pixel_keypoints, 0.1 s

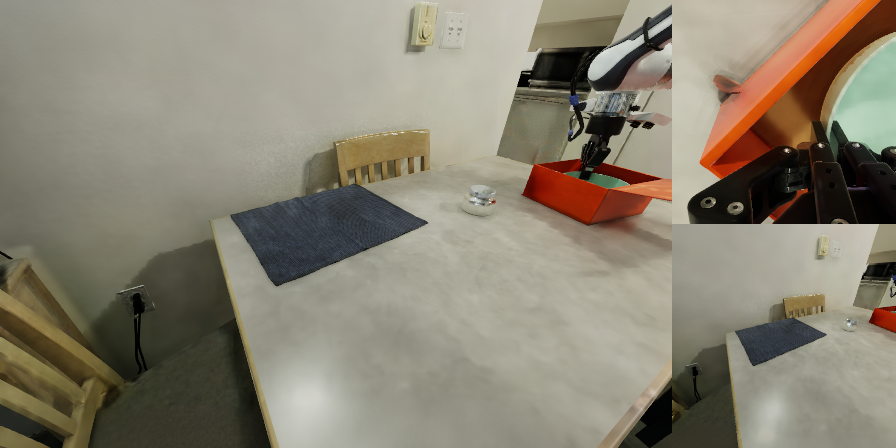R 744 -147 799, -3 92 39, -44 34 -83, 6. Camera 363, -1 -86 -52

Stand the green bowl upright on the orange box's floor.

R763364501743424514748429493
